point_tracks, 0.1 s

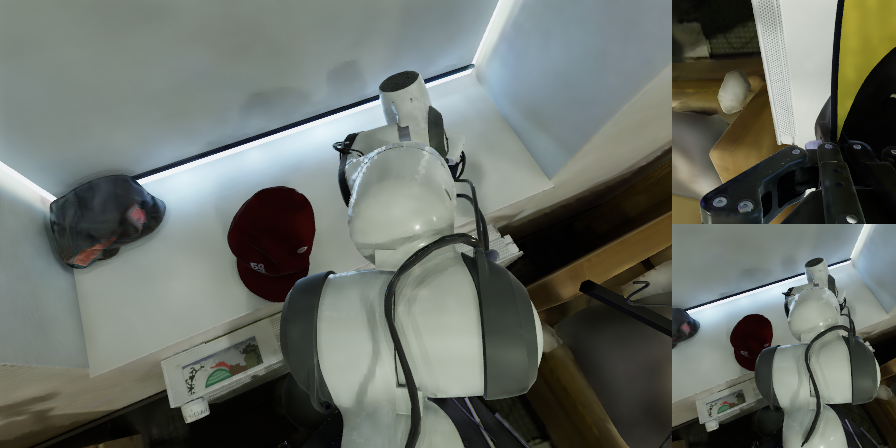R 234 -61 901, 37 54 76, -25 -73 64, 3. Camera 900, 0 -40 -92
0: (424.6, 165.5, 0.810)
1: (436.3, 201.9, 0.894)
2: (432.3, 195.4, 0.909)

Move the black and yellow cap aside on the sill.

0: (464.4, 155.8, 0.828)
1: (471.0, 192.3, 0.912)
2: (467.2, 186.7, 0.925)
